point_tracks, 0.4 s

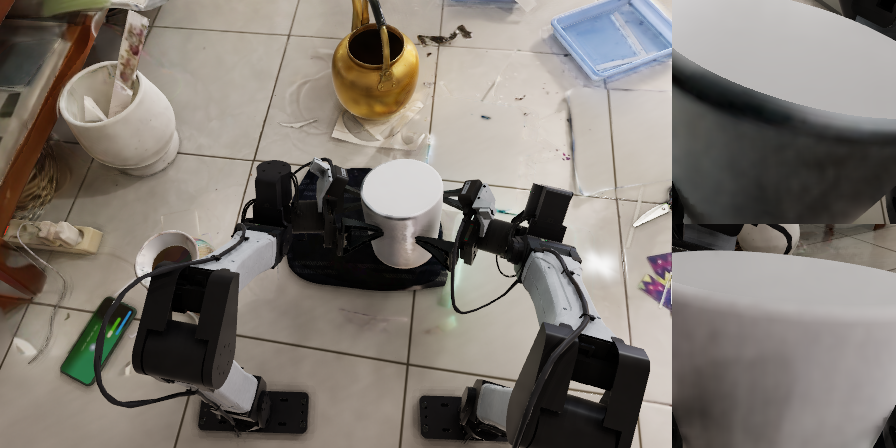R 169 -10 760, -85 -28 44, 47 -78 42, 98. L 62 -16 780, 99 -3 11, 11 58 -80, 98. Camera 861, -7 -40 -91
0: (502.0, 238.5, 0.707)
1: (419.0, 245.0, 0.735)
2: (444.4, 192.9, 0.784)
10: (303.9, 216.9, 0.767)
11: (376.7, 234.7, 0.732)
12: (365.4, 197.3, 0.827)

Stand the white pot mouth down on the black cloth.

0: (493.4, 253.0, 0.699)
1: (410.5, 265.0, 0.725)
2: (431.6, 202.3, 0.754)
10: (311.1, 227.7, 0.755)
11: (381.1, 257.8, 0.715)
12: (379.1, 204.1, 0.789)
